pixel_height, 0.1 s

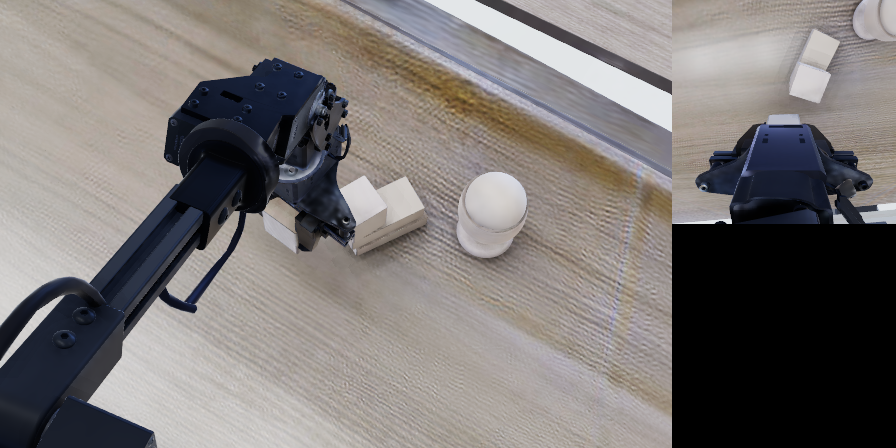R -30 668 281, -1 100 -2, 77 0 -64, 31. Camera 750, 0 93 38, 100 0 0

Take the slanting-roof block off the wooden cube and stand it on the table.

R242257058502492499485
